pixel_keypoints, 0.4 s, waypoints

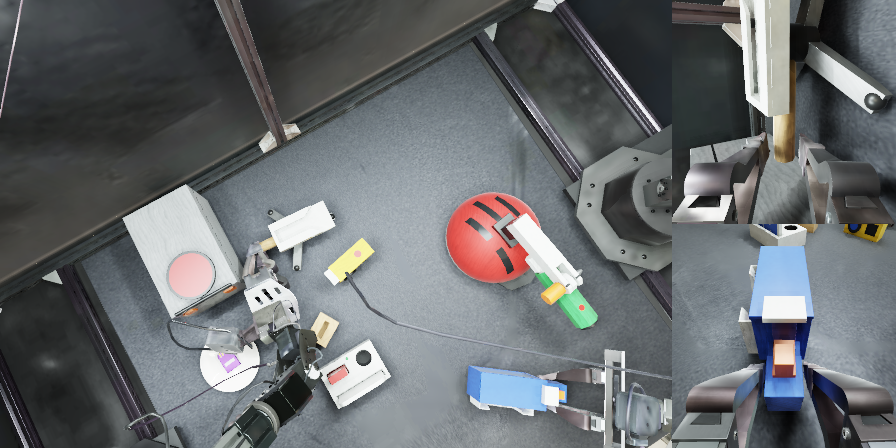R 334 265 687, -84 -1 54, 12 -98 16, 31. L -129 49 715, -36 -74 57, 19 54 82, 22. Camera 753, 0 -17 -99

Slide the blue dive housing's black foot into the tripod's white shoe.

R823792420723773431723752425 L443636500425548488421539513
